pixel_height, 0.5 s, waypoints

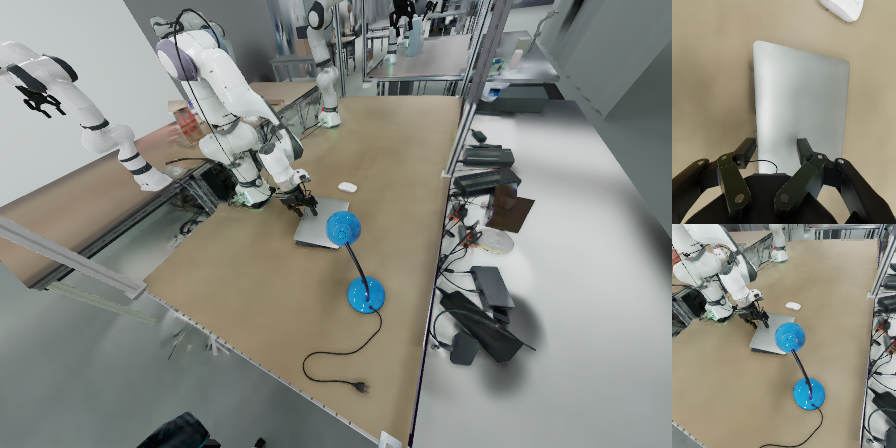R -219 688 675, 21 98 -4, 96 -22 -20, 63. Camera 745, -9 75 66, 99 12 0

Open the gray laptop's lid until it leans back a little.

R307215059499500499500
